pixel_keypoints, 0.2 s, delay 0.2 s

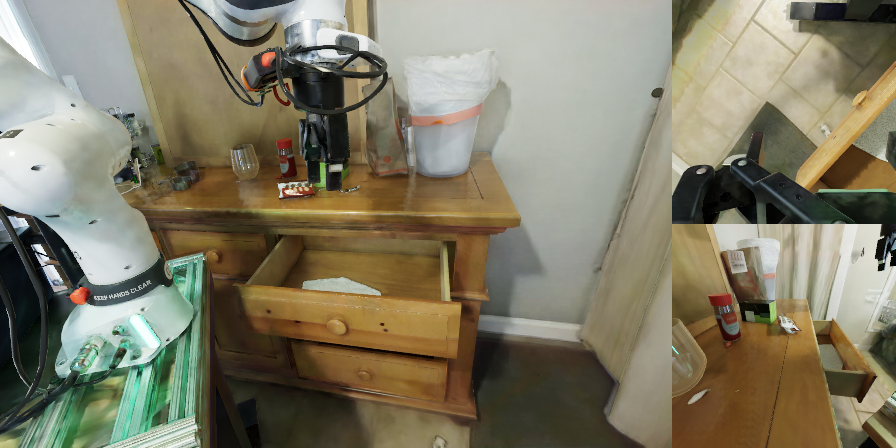R -20 -57 507, 4 96 26, -37 -23 90, 87. Camera 368, -10 -88 -46

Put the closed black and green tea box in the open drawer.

R513306779541400824505397751
